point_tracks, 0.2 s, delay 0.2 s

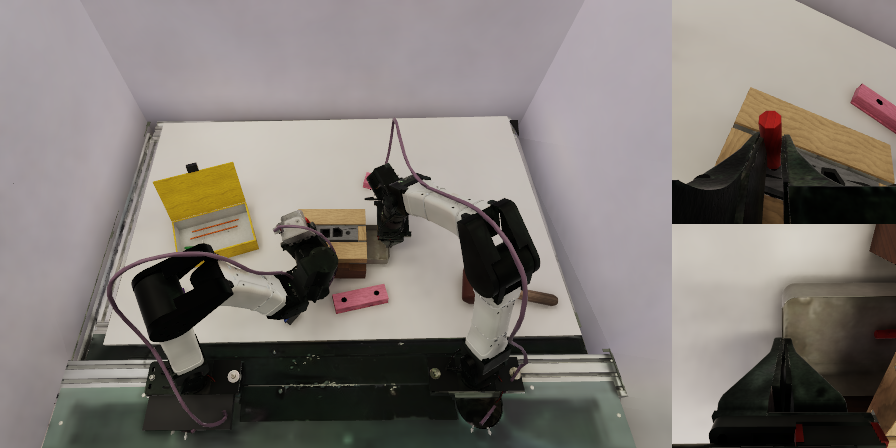R 134 44 1035, 0 28 96, -100 -2 1, 2. L -65 7 956, -19 -79 58, 92 -35 -18, 13. Camera 944, 0 -52 -85
0: (395.1, 228.4, 0.920)
1: (392.8, 241.1, 1.035)
2: (384.2, 241.0, 1.035)
10: (316.6, 270.4, 0.886)
11: (314.7, 224.3, 0.953)
12: (301.8, 229.3, 0.959)

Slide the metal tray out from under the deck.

0: (426.4, 228.8, 0.917)
1: (420.3, 241.6, 1.032)
2: (412.4, 241.5, 1.032)
10: (313.5, 265.5, 0.871)
11: (309.9, 220.4, 0.941)
12: (302.0, 223.3, 0.944)
